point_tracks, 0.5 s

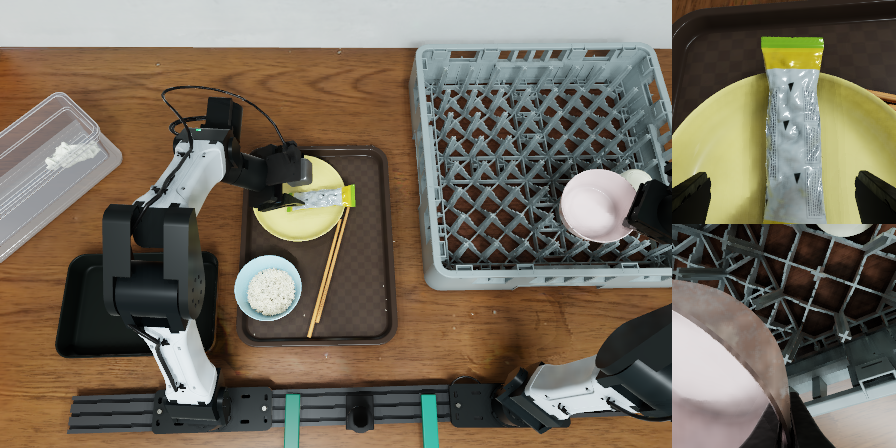R 469 -3 766, -11 11 99, 88 47 5, 4. L -70 -69 900, 70 17 69, 2 97 -26, 62. Camera 907, 0 -35 -94
0: (695.2, 211.5, 0.648)
1: (624.5, 218.4, 0.765)
2: (637.5, 225.4, 0.767)
10: (244.8, 171.0, 0.817)
11: (298.3, 207.8, 0.889)
12: (298.3, 166.4, 0.910)

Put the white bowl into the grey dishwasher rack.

0: (673.5, 213.3, 0.709)
1: (605.5, 230.5, 0.820)
2: (615.0, 236.4, 0.821)
10: (254.6, 180.2, 0.871)
11: (303.7, 217.6, 0.939)
12: (304.3, 178.8, 0.966)
